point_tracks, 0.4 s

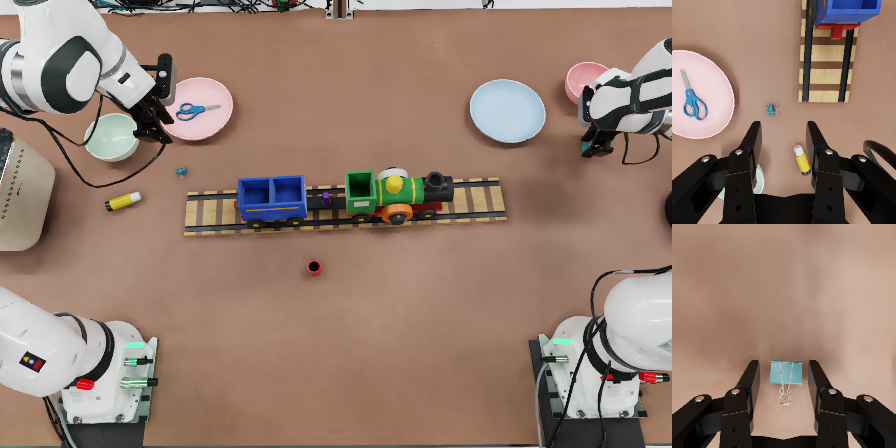R 657 -203 1166, 1 37 93, 16 -92 36, 44. L -353 -196 929, 14 35 93, 6 93 -36, 43. Camera 1035, -1 -36 -93
0: (613.7, 119.5, 1.055)
1: (588.1, 156.9, 1.155)
2: (587.1, 136.0, 1.178)
10: (133.8, 94.3, 0.818)
11: (164.9, 143.2, 0.918)
12: (167.3, 117.1, 0.941)

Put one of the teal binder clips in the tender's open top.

0: (613.9, 118.5, 1.056)
1: (588.4, 155.9, 1.157)
2: (587.4, 135.1, 1.179)
10: (133.8, 94.3, 0.818)
11: (164.9, 143.3, 0.918)
12: (167.4, 117.1, 0.941)
